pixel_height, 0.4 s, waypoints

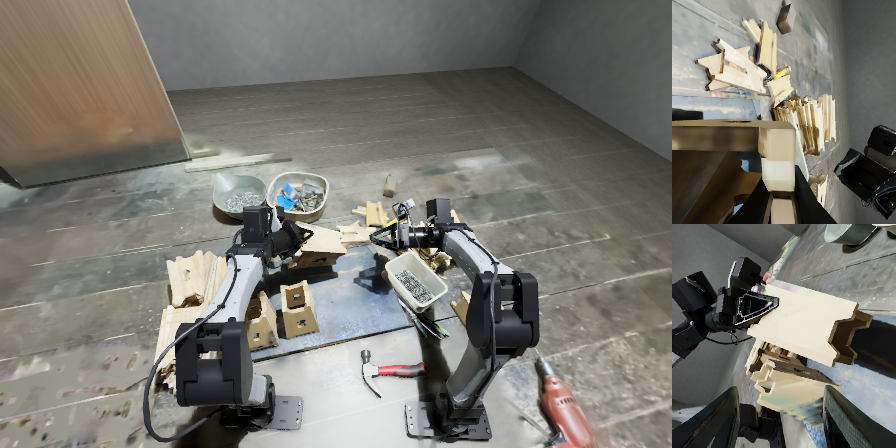R 119 614 497, -98 16 10, 19 85 49, 54. L -69 631 522, 66 44 61, 50 -86 8, 12. Camera 862, 1 75 67, 100 -2 0

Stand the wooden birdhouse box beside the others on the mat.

R385227263459519501499 L317220277503506455488
